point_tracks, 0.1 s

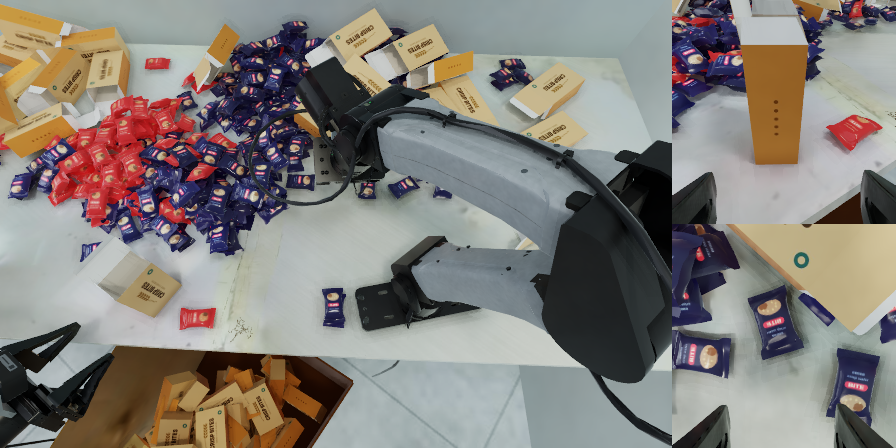R 11 -96 613, -10 0 99, 99 -6 10, 51. L -350 171 505, 55 -62 56, 83 49 -28, 72. Camera 599, -1 -44 -90
0: (352.9, 154.1, 0.494)
1: (321.4, 168.6, 0.610)
2: (362.9, 166.7, 0.617)
10: (-8.0, 426.8, 0.437)
11: (106.7, 366.2, 0.492)
12: (64.7, 327.9, 0.518)

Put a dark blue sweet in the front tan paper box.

0: (368.5, 149.0, 0.489)
1: (334.7, 169.4, 0.605)
2: (376.2, 170.1, 0.611)
10: (-1.1, 425.8, 0.443)
11: (110.6, 364.8, 0.495)
12: (68.0, 326.9, 0.519)
